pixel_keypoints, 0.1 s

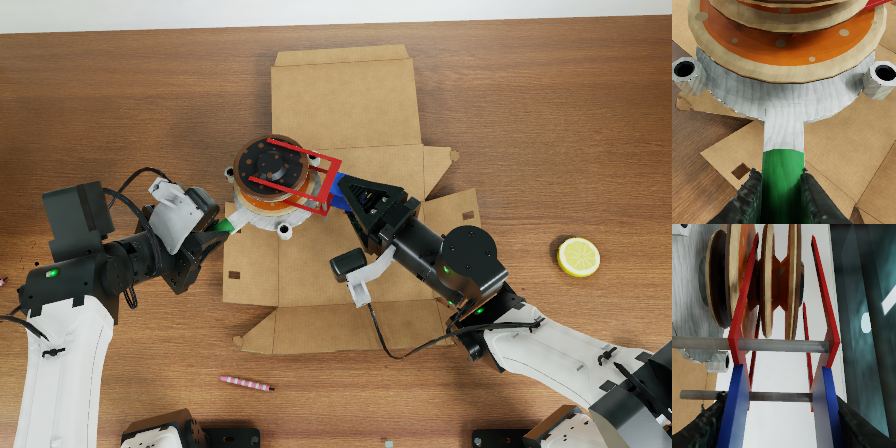R 15 -38 714, -75 -60 27, -4 -36 -93, 42. L -161 11 750, 61 -26 75, 66 68 -31, 20. Camera 867, -3 -36 -93

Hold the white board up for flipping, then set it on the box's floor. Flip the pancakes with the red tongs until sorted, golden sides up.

R586542500512469497511441503 L308551501391522504382506496
